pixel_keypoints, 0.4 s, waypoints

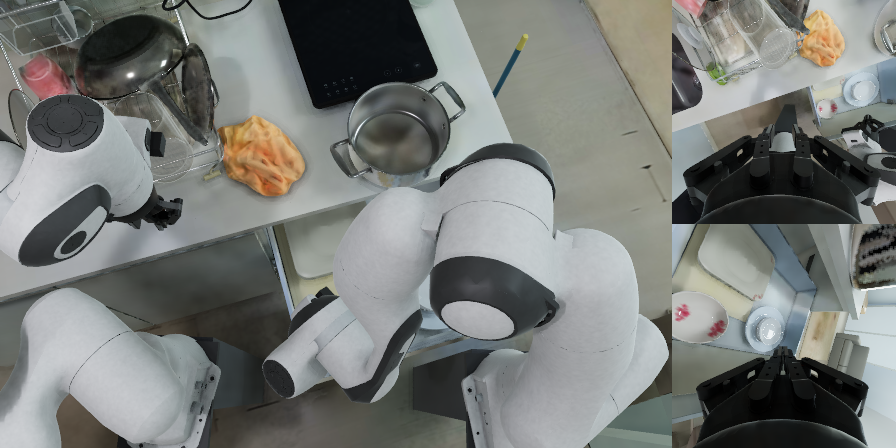R 79 171 1140, 52 -23 82, 53 -67 -52, 1. L -291 -5 850, -8 29 95, 100 6 7, 30. Camera 1126, 0 -29 -96

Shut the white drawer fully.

R527813457536740460538733462 L292456500331496500295493500
